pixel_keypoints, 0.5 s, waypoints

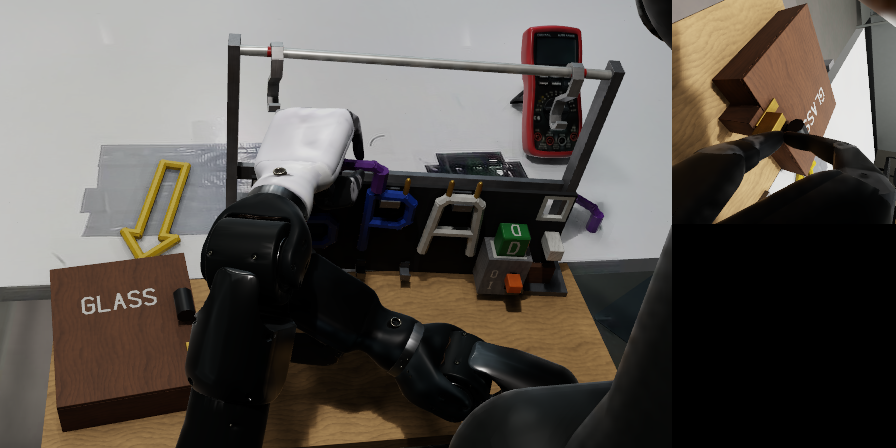R -98 99 792, -89 27 37, -43 -79 -44, 0, tips -6 97 165, -5 126 173, -16 96 119, -34 97 119, -51 98 109. L 25 -60 837, 40 16 90, 2 -99 17, 10, tips -13 100 168, -14 139 175, 1 103 122, 22 107 121, 38 110 118. Camera 719, 10 -71 -70

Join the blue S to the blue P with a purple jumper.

R523615502423680510401625496t500498501i500504501 L473370500524379502522448499t500500500
